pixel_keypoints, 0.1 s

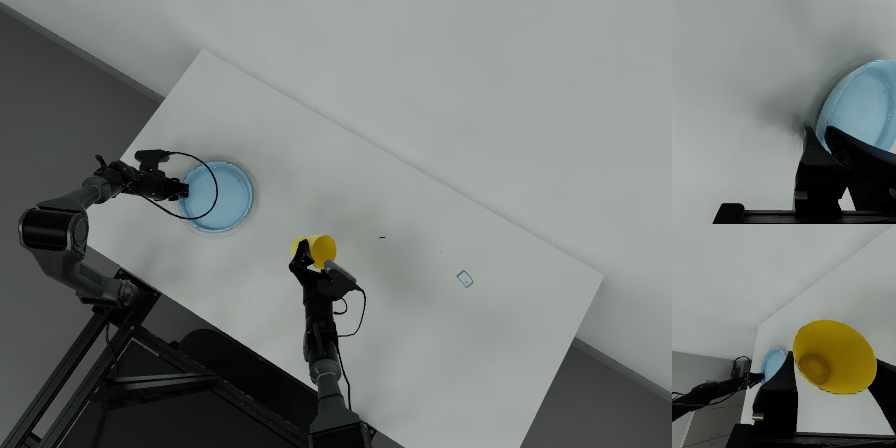R -45 65 1217, -6 -76 65, 61 48 62, 71. L -392 -79 1391, 37 9 93, 93 0 -37, 21. Camera 1347, 0 -25 -97

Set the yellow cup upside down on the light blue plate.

R478607502465524502486550499 L307444485347456486332457487
